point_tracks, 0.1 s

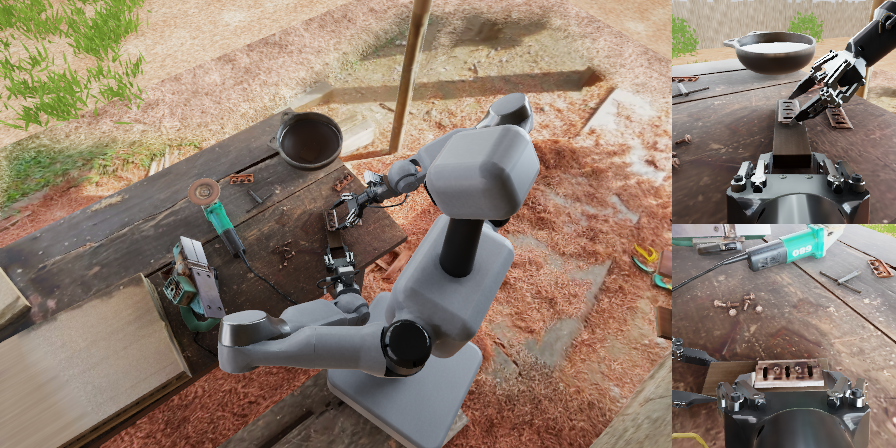R -10 -16 1404, -74 45 50, -16 -84 52, 83. L 0 75 1370, -14 -57 81, 99 -13 9, 46. Camera 1228, 1 -51 -86
0: (360.1, 202.8, 1.344)
1: (335.6, 232.1, 1.377)
2: (330.8, 207.1, 1.431)
10: (341.6, 269.9, 1.273)
11: (345.7, 245.0, 1.373)
12: (326.3, 247.6, 1.368)

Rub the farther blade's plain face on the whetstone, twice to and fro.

0: (360.5, 204.4, 1.342)
1: (335.4, 232.4, 1.378)
2: (331.3, 208.7, 1.426)
10: (341.5, 269.9, 1.273)
11: (339.1, 245.9, 1.371)
12: (333.1, 246.7, 1.370)
